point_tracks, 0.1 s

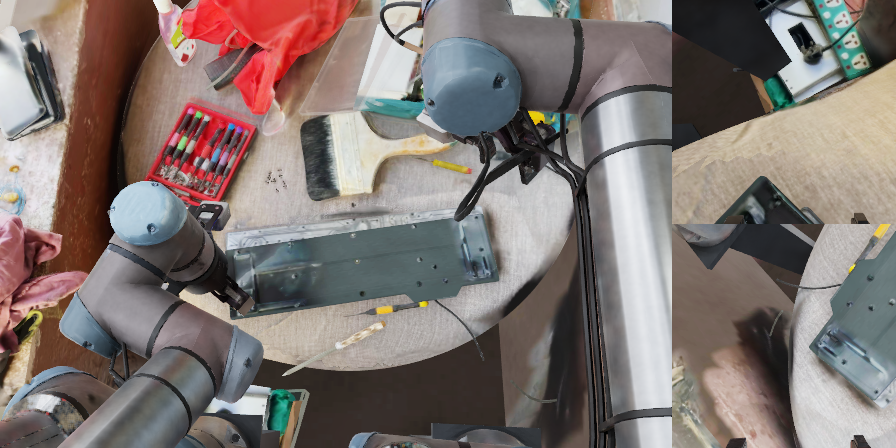R 216 -76 750, 37 53 76, -62 -47 63, 58. L -171 110 950, 15 40 91, -77 -53 36, 60. Camera 976, -2 -31 -95
0: (491.6, 96.8, 0.658)
1: (534.0, 176.2, 0.725)
2: (484.0, 151.2, 0.774)
10: (202.0, 268.2, 0.841)
11: (211.1, 278.9, 0.964)
12: (246.3, 307.9, 0.936)

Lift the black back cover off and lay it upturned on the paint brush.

0: (459.4, 95.2, 0.724)
1: (495.9, 182.3, 0.769)
2: (464.3, 162.4, 0.823)
10: (202.8, 273.1, 0.852)
11: (211.7, 283.1, 0.975)
12: (246.6, 311.8, 0.946)
